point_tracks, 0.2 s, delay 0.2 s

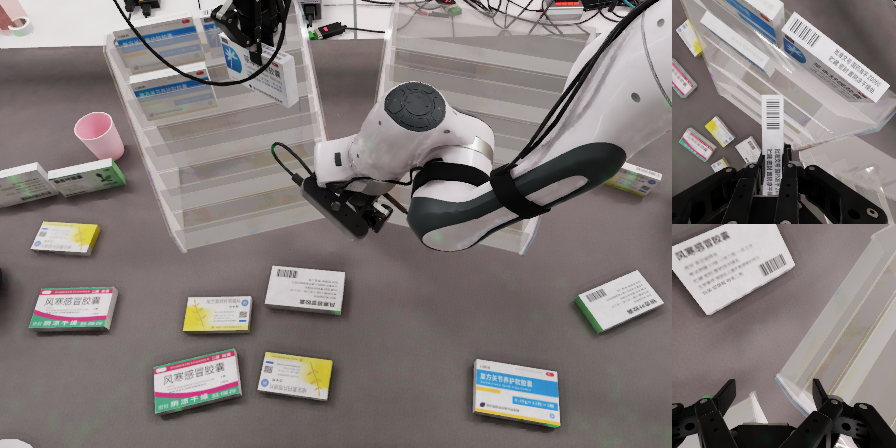R 10 -27 874, -24 32 92, -75 -66 3, 88. L -105 -245 678, -2 58 82, 62 -63 46, 22. Camera 799, -4 -52 -86
0: (360.1, 183.7, 0.764)
1: (363.5, 228.9, 0.873)
2: (319.1, 190.2, 0.876)
10: (251.3, -34.7, 0.580)
11: (272.1, 44.8, 0.687)
12: (251.8, 58.4, 0.668)

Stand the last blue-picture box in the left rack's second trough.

0: (360.6, 183.7, 0.761)
1: (364.4, 228.9, 0.870)
2: (319.6, 190.1, 0.873)
10: (250.0, -44.9, 0.585)
11: (264.2, 27.1, 0.699)
12: (253.7, 45.4, 0.680)
